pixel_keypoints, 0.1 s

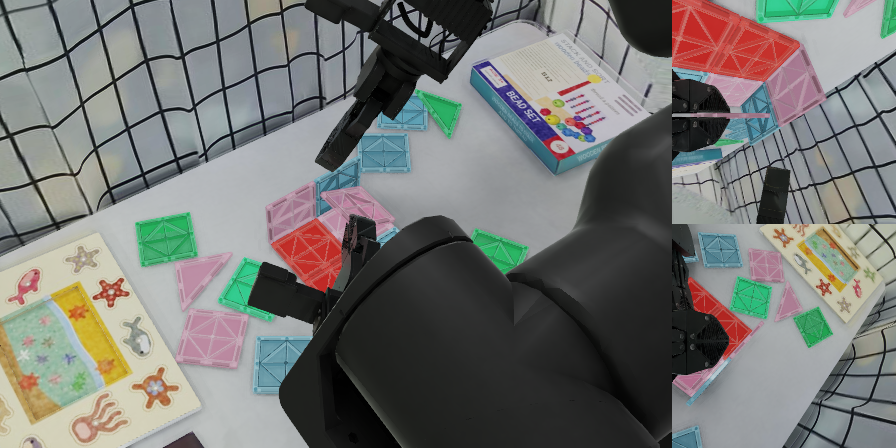R -8 -83 1028, -50 63 60, 17 -61 78, 0. L 27 3 1062, 0 -56 83, 35 -78 -52, 6. Camera 872, 0 -64 -77

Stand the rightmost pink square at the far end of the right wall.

R542292514491407509491392509 L524591500524494502519512499
